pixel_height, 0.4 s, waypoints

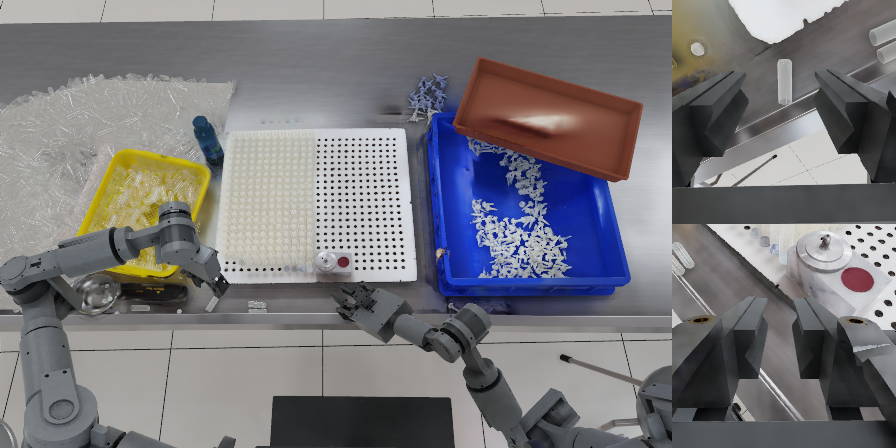R -11 1171 361, -55 67 50, 67 0 74, 17. L -331 1192 386, -5 99 -9, 88 0 -48, 44. Camera 1271, -2 91 42, 100 2 0

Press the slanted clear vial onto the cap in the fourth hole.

R342294100500500500501 L210291072500500500502
